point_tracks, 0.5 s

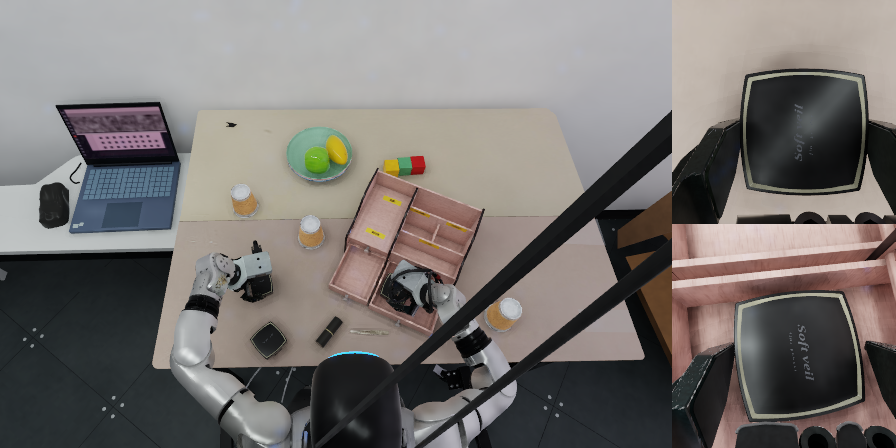R 150 156 989, -51 1 86, 55 -77 34, 75. L -188 144 984, 39 32 86, 27 85 -44, 67. Camera 977, 2 -47 -88
0: (433.4, 295.1, 0.885)
1: (388.1, 304.7, 0.973)
2: (407.6, 272.6, 1.005)
10: (227.0, 272.9, 0.880)
11: (261.5, 300.7, 0.965)
12: (254.6, 267.4, 1.003)

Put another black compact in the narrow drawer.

0: (436.7, 288.7, 0.853)
1: (389.4, 299.2, 0.939)
2: (408.8, 266.2, 0.971)
10: (252.9, 266.0, 0.867)
11: (284.6, 293.3, 0.953)
12: (279.1, 264.8, 0.986)
